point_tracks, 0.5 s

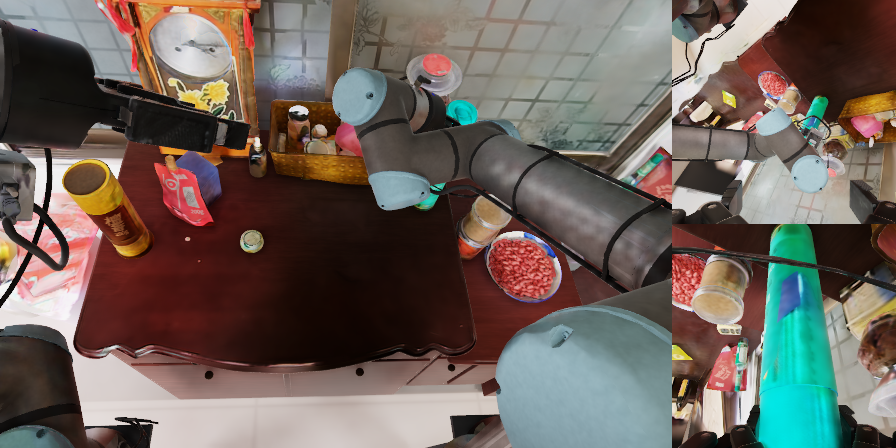R 228 -190 811, 65 -6 76, -52 -76 39, 61. L -109 -91 394, 66 -1 75, -70 -36 62, 87. Camera 959, 8 -51 -86
0: (425.7, 115.0, 0.720)
1: (471.0, 138.1, 0.795)
2: (443.6, 109.4, 0.827)
10: (70.7, 96.7, 0.305)
11: (189.0, 113.5, 0.428)
12: (251.6, 138.7, 0.361)

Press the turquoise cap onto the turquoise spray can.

0: (425.5, 117.2, 0.725)
1: (473.9, 143.6, 0.796)
2: (440.1, 108.4, 0.836)
10: (70.7, 96.8, 0.305)
11: (188.9, 113.6, 0.428)
12: (251.6, 138.7, 0.361)
